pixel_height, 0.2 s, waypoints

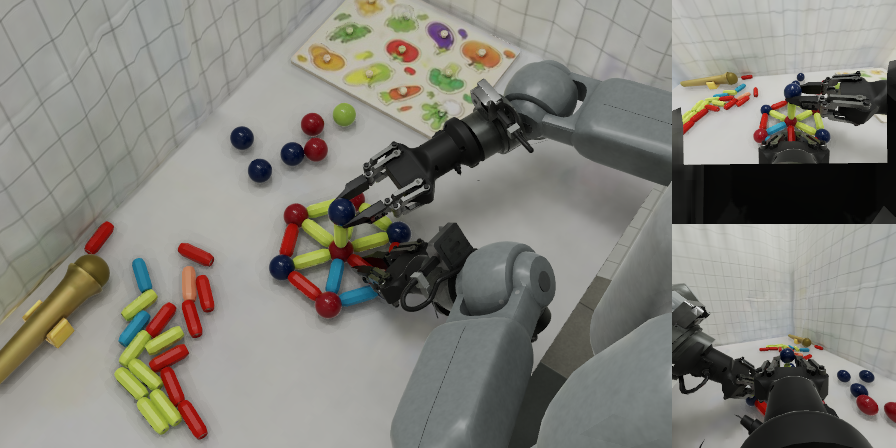R 10 933 586, -85 18 -49, -50 0 87, 35. L 34 1020 557, -55 68 48, 66 1 75, 18. Camera 1041, 0 85 52, 100 0 0

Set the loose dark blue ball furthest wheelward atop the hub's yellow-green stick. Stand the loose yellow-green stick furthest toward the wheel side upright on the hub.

R343213107500500500465 L361265021500500500482
